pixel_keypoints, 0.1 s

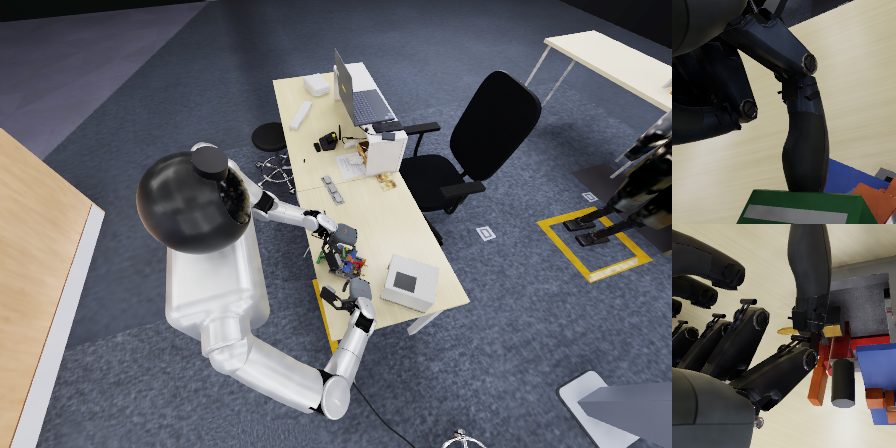R 30 285 1025, -34 51 79, 6 -83 56, 38, tips 22 90 51, 6 152 133, -22 87 78, -43 102 82, -63 120 75. L 33 120 1089, 0 63 78, -100 -5 4, 18, tips 20 -60 63, 14 -129 133, -18 -101 59, -38 -117 63, -56 -130 67. Camera 1081, 0 -56 -83

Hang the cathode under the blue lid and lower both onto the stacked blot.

R520593500507620497508595503t500500500i500500500l500500500 L509518496506543496511544496i500500500
